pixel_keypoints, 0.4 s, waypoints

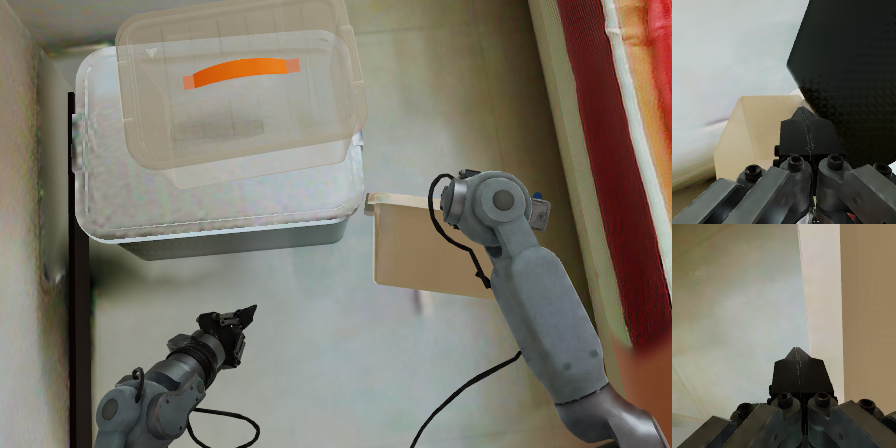R 200 -45 1215, 0 -9 100, -20 98 9, 0. L -132 133 1159, 39 -37 84, -36 -90 -23, 0. Camera 1337, 0 -28 -96

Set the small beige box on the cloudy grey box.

R623519489612500490610518490 L386666514427607513431623512
